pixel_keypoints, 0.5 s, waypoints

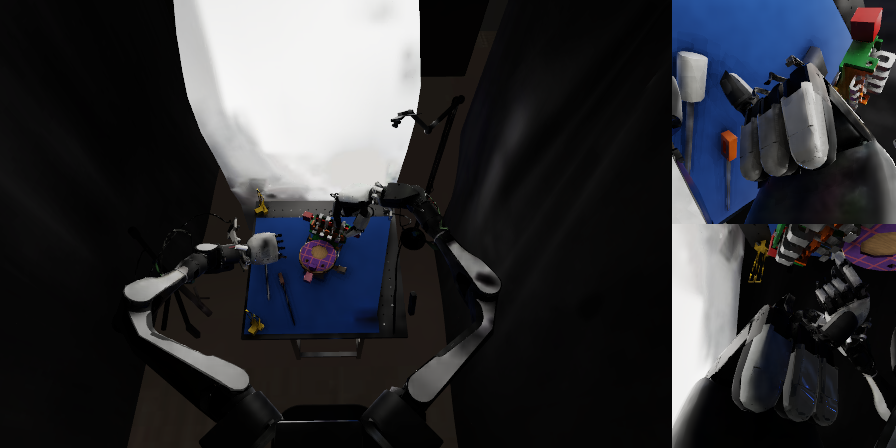R 22 13 1192, -63 77 3, 69 58 -42, 26, tips 47 100 66, 49 48 71, 27 75 4, 40 74 -11, 54 71 -26. L -236 95 1322, 2 54 84, 98 -15 8, 34, tips 29 -106 72, 29 -47 75, 13 -73 13, 26 -76 -3, 41 -77 -14. Camera 1206, 0 -53 -85

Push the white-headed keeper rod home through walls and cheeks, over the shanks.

R533460500501499501514515498t500500500i500501500 L423522517437547515424551515t500501500i500499500m500500500
